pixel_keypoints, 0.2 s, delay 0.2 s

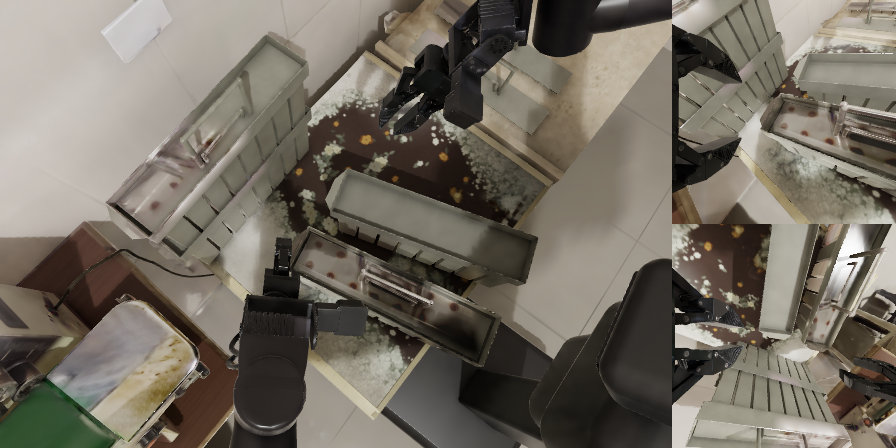R 100 -183 789, -47 36 80, -87 -32 -37, 26. L -103 76 802, -12 -28 95, -15 95 26, 80. Camera 1065, 0 -27 -96

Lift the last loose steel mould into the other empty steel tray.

R608330532580394529559387530 L454601528451616519462536540
